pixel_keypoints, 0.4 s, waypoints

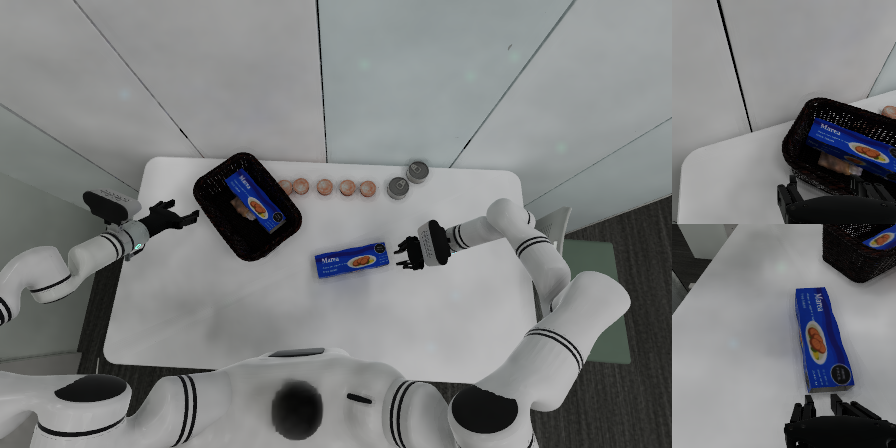R 177 93 903, -54 32 78, -16 -95 27, 20. L -391 -37 831, 27 -39 88, 92 37 -12, 61. Camera 958, -1 -28 -96

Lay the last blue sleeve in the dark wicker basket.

R598536502566563502563546499 L307510497359491498329473499
